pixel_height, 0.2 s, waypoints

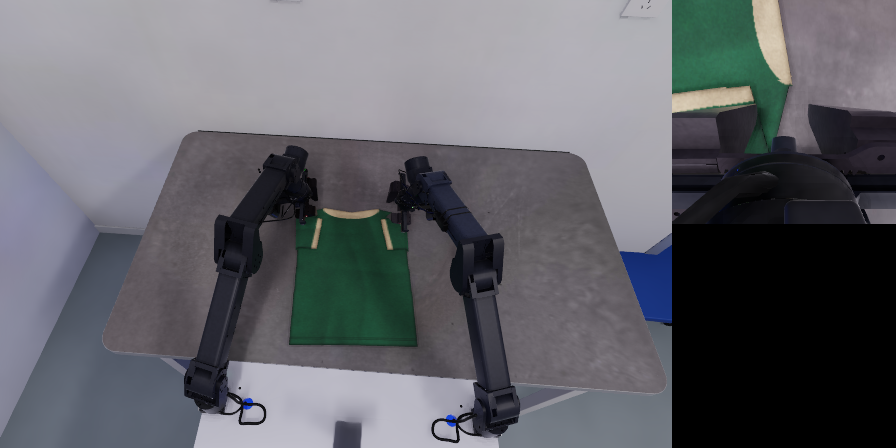R 166 943 682, -36 88 32, 2 -33 94, 46. L -56 942 688, 36 92 17, -2 19 -98, 45. Camera 972, 1 83 55, 100 -1 0

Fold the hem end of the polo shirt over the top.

R387208024502499501487 L316207020500500500487
